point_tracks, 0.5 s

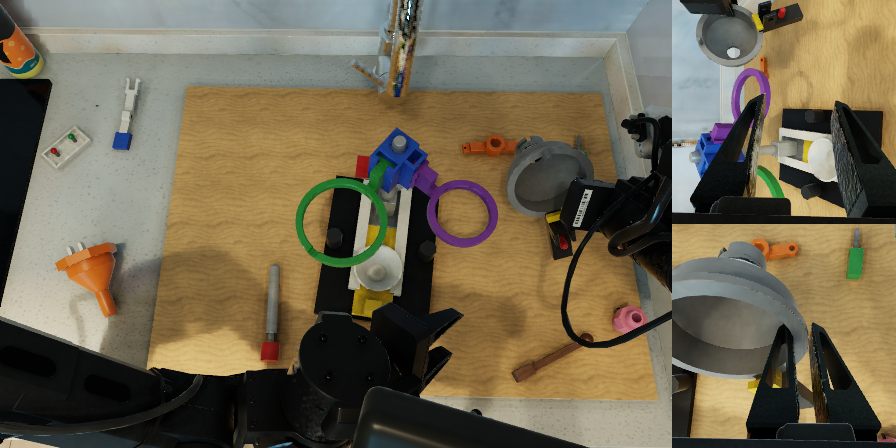R 281 -40 594, -3 -40 91, 99 11 8, 8. L 97 101 485, 73 -28 62, -7 88 47, 36. Camera 706, 0 -36 -93
0: (647.8, 233.3, 0.484)
1: (575.0, 186.8, 0.593)
2: (599.1, 189.8, 0.595)
10: (348.1, 397.0, 0.410)
11: (437.3, 357.3, 0.498)
12: (447.6, 309.8, 0.472)

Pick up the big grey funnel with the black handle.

0: (668.0, 262.9, 0.455)
1: (577.0, 207.0, 0.560)
2: (587.0, 218.0, 0.568)
10: (350.1, 396.1, 0.411)
11: (439.1, 356.5, 0.498)
12: (449.4, 308.4, 0.471)
